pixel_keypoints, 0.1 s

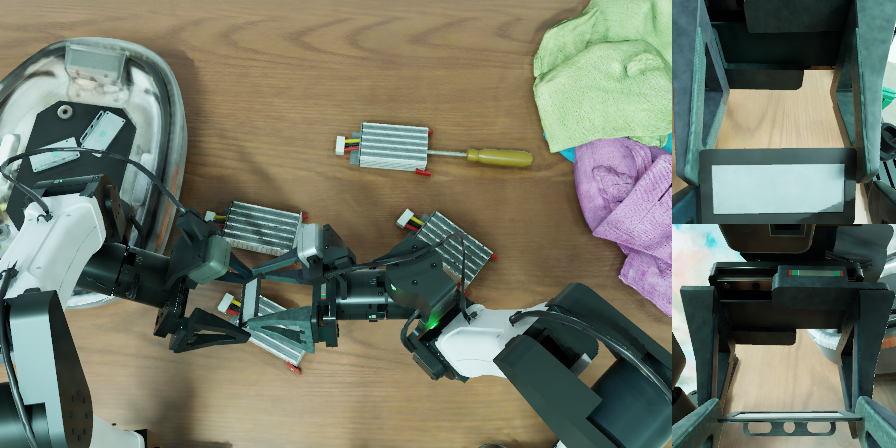R -86 83 766, -100 2 4, 1 -78 63, 64. L -109 94 775, 89 31 34, -1 76 -65, 77. Camera 906, 1 -33 -94

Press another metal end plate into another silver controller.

R545622507440661519445585508 L293570495390671495400562499
